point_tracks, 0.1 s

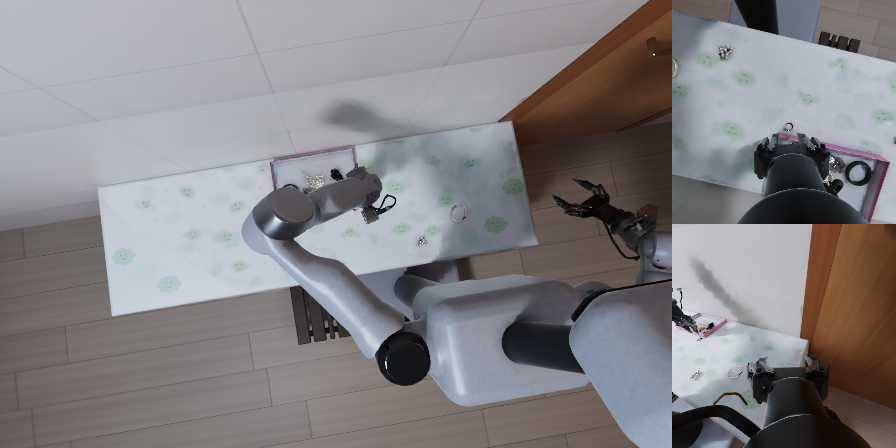R 710 -113 1067, -45 -60 66, 84 -54 8, 88. L 74 -74 1231, -1 7 100, -92 39 -3, 42. Camera 1284, 0 -8 -100
0: (600.6, 209.6, 0.988)
1: (550.0, 196.8, 1.063)
2: (577.2, 178.4, 1.072)
10: (358.9, 198.4, 1.111)
11: (348.5, 206.7, 1.230)
12: (364.4, 200.0, 1.232)

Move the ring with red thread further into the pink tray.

10: (358.8, 199.1, 1.112)
11: (348.1, 207.6, 1.230)
12: (364.3, 200.8, 1.233)
